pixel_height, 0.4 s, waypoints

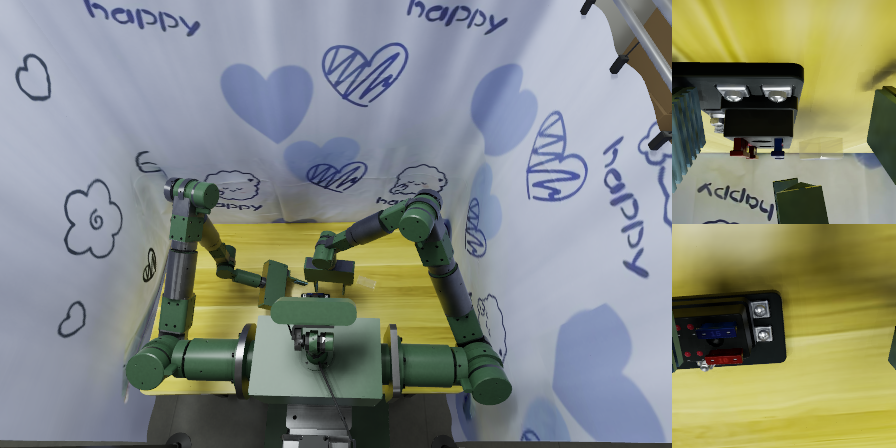R -26 1194 445, 0 99 -15, 99 -1 -10, 86. L -121 1231 441, 80 60 -3, 3 0 100, 66. Camera 1252, 0 86 50, 100 1 0

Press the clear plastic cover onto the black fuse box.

R366280062517531499501 L303294022500500500501
